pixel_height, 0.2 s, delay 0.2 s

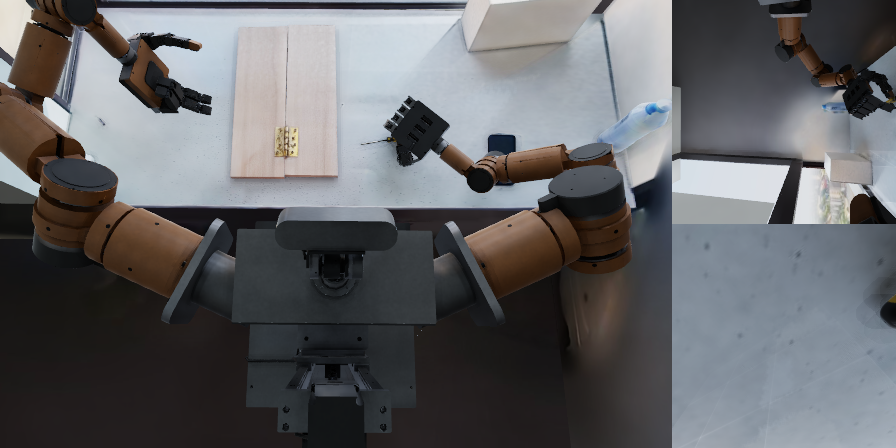R 220 1249 594, 9 97 24, 24 21 -95, 0, tips -102 -85 138, -95 -109 138, -45 -73 87, -37 -90 42, -19 -109 35. L -354 1009 666, 98 -10 17, 19 72 -67, 151, tips -95 46 167, -180 205 118, -157 230 114, -37 91 42, -19 109 35. Camera 1267, 1 97 23, 100 -1 0

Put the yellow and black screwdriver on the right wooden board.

R400130055t500500500i500500500m500500500r500500500l500500499 L200070258500500500500t500500500i500500500m500500500r500500500l500500500
